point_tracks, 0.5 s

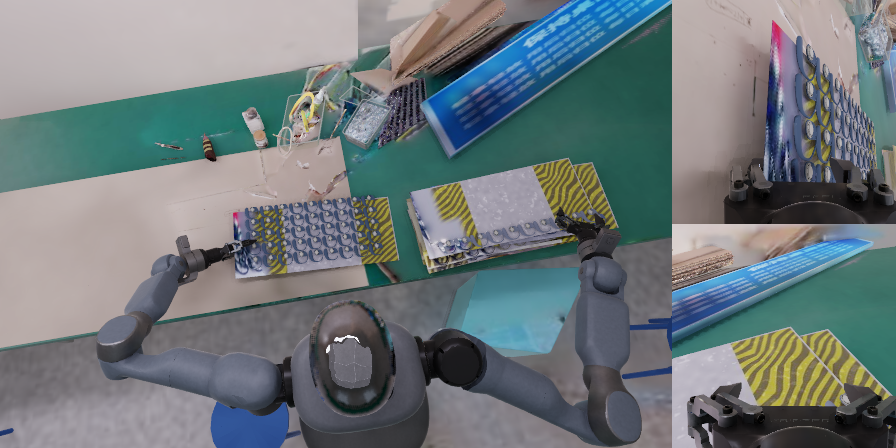R 748 -43 1282, 23 -59 77, 97 21 -13, 102. L -301 72 1466, 75 -24 62, 52 -37 -77, 63. Camera 1428, -5 -34 -94
0: (586.0, 233.9, 1.189)
1: (556.3, 206.3, 1.289)
2: (597.4, 214.2, 1.274)
10: (220.1, 253.7, 1.392)
11: (255.7, 240.2, 1.433)
12: (247.3, 248.0, 1.498)

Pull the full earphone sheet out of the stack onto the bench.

0: (586.0, 233.9, 1.189)
1: (556.2, 206.2, 1.290)
2: (597.6, 214.3, 1.274)
10: (219.9, 254.1, 1.394)
11: (255.4, 240.7, 1.436)
12: (246.8, 248.5, 1.501)
